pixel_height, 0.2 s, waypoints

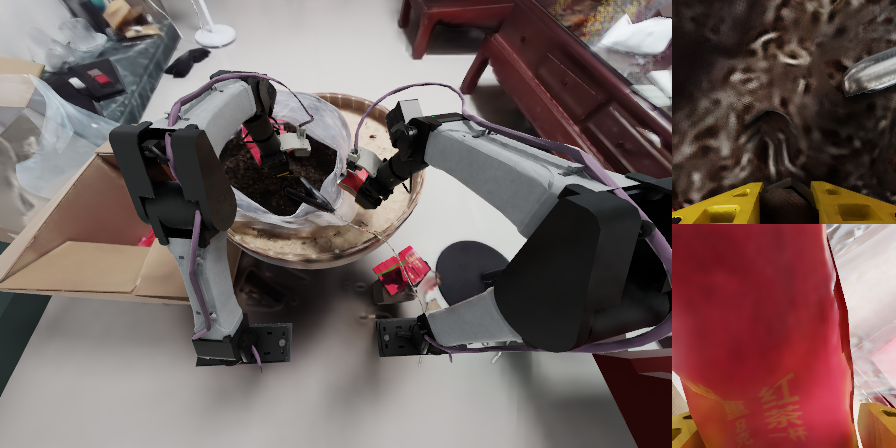R 89 446 300, -39 91 15, 48 6 88, 57. L -149 478 406, 13 99 8, 30 4 -95, 20. Camera 981, 2 91 42, 100 -2 0

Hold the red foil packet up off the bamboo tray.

R356182563520488529495 L281156562513513486494
